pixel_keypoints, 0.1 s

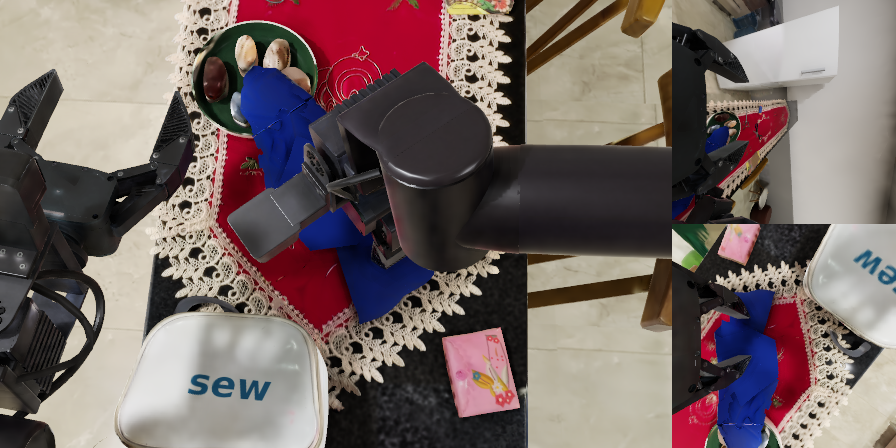R 27 2 872, 2 30 96, -57 -78 25, 71. L -183 -126 700, 19 -84 50, 98 18 -6, 103. Camera 846, -2 -30 -95

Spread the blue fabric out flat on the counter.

R535448506552555505512456505
